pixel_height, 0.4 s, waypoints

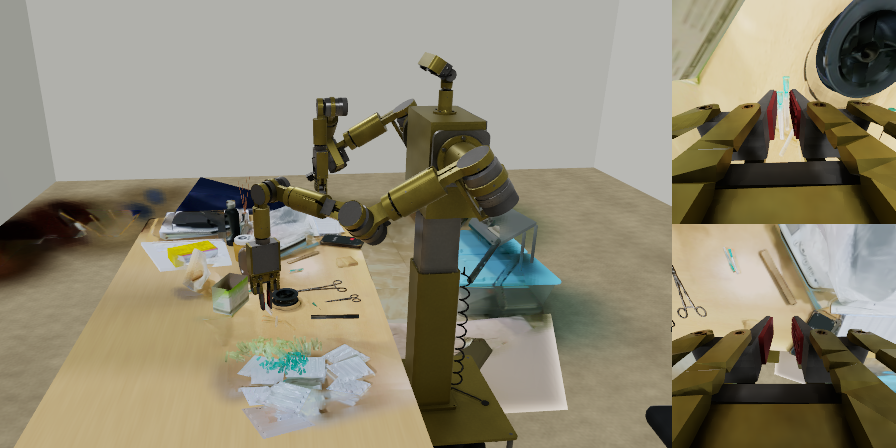R -54 664 2027, 0 100 0, -19 0 98, 21. L -211 837 1592, 1 100 1, 90 -1 44, 13. Camera 862, 0 34 94, 100 0 0

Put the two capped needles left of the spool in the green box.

R321204198500500500503 L265293060494542517496
